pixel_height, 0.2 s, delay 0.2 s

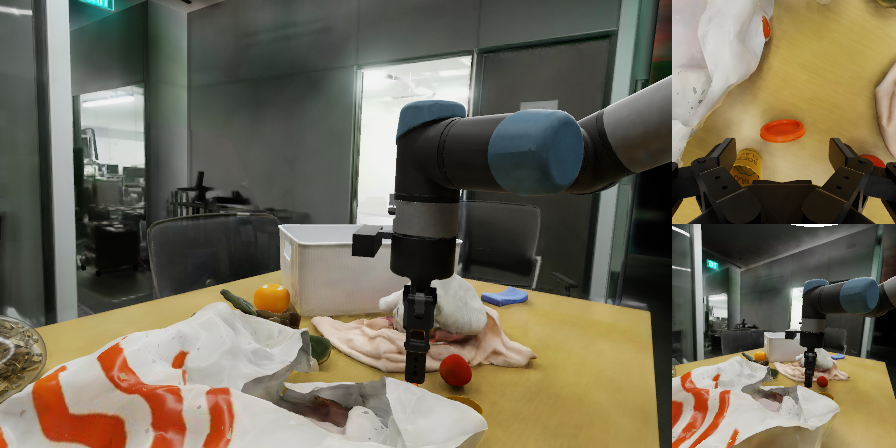R 107 223 500, 0 100 0, 20 0 98, 83. Camera 301, 1 12 99, 100 -4 0

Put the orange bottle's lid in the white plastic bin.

R414382049499493500487
